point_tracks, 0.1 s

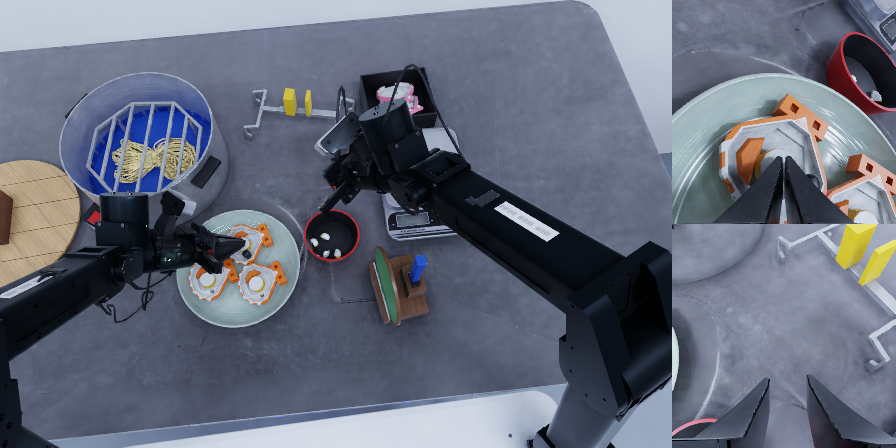R -5 -88 755, -54 -13 83, 63 -71 30, 21. L -163 33 788, 75 -8 66, 64 33 -69, 0. Camera 763, -2 -40 -92
0: (380.1, 170.9, 0.656)
1: (324.5, 176.8, 0.749)
2: (341.2, 159.1, 0.762)
10: (165.0, 252.5, 0.709)
11: (239.8, 246.0, 0.781)
12: (233.7, 241.6, 0.795)

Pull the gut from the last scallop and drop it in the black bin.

0: (356.9, 210.5, 0.632)
1: (300.1, 211.5, 0.722)
2: (317.1, 191.9, 0.735)
10: (164.5, 254.9, 0.712)
11: (237.4, 249.1, 0.789)
12: (230.9, 245.0, 0.803)
